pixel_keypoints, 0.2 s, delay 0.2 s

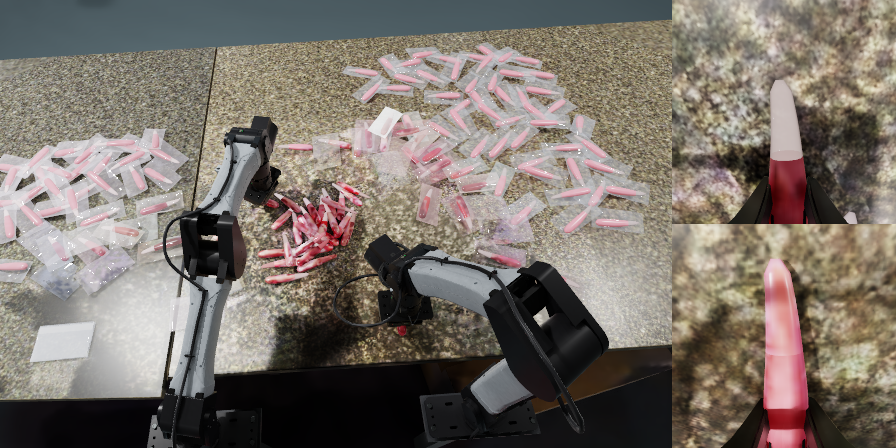R 138 206 880, 3 55 83, 100 -7 1, 18. L -189 -65 1057, -8 41 91, 42 -81 41, 18. Camera 871, -3 -53 -85

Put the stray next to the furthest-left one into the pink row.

R570610500557644500571642500 L423424498430453497424465501
